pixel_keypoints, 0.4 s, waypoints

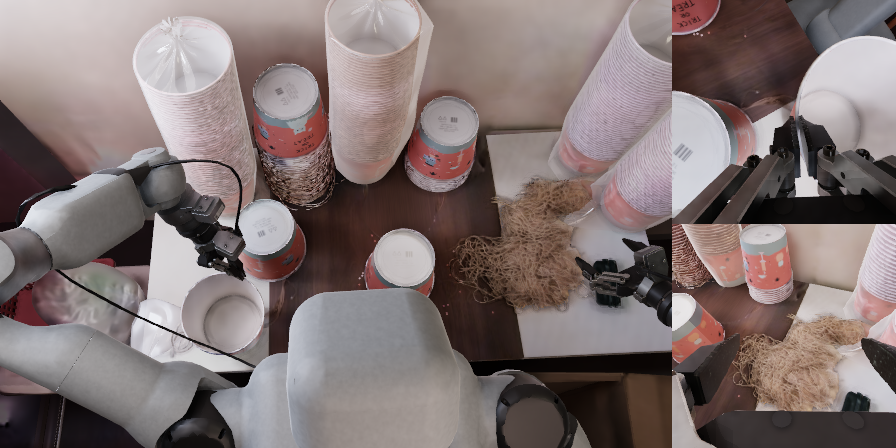R 487 46 1096, -32 -47 82, 92 -35 16, 100. L -192 105 1196, 34 60 72, -42 78 -46, 4. Camera 1333, -1 -37 -93

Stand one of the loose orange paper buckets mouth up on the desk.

L408534495421599493428592489
